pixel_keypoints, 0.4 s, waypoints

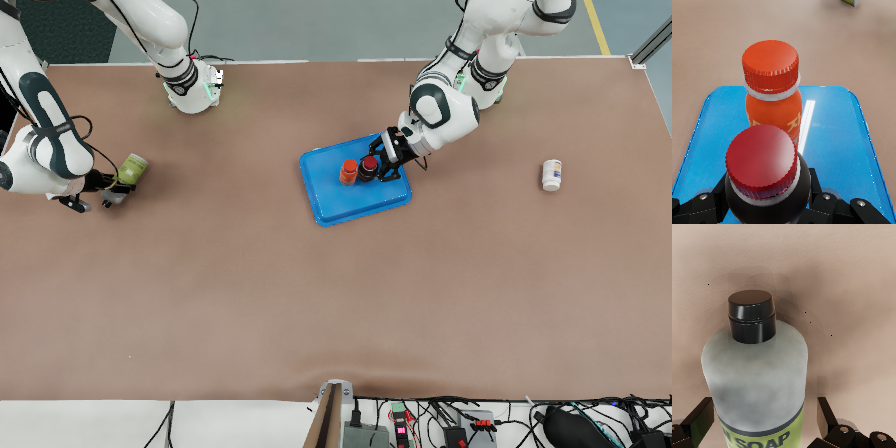R -722 -141 1143, 20 -6 98, -91 -39 16, 87. L 97 -171 1046, -70 30 64, -29 -95 13, 61. Camera 1038, -2 -33 -94

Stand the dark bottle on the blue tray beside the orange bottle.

R258434498301446499279430497 L562392502529407500534427505
